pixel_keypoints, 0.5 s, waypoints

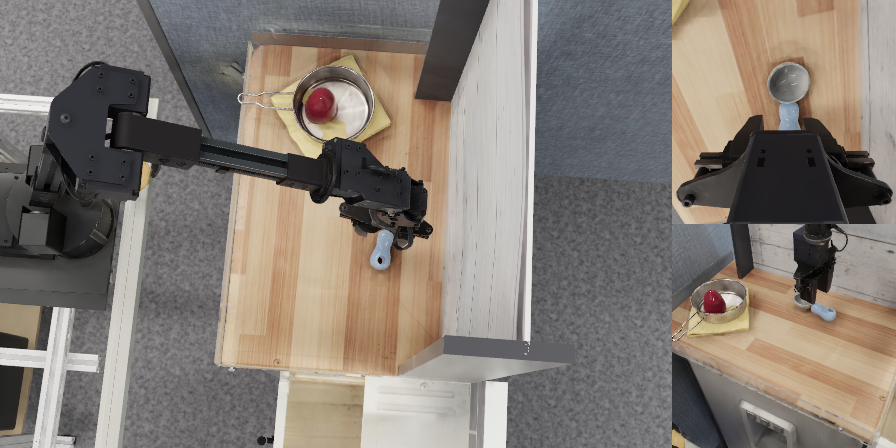R 53 7 924, 1 23 97, 96 26 -6, 34. Camera 959, 0 -22 -98

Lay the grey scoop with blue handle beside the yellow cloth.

R555492545525520539572536539
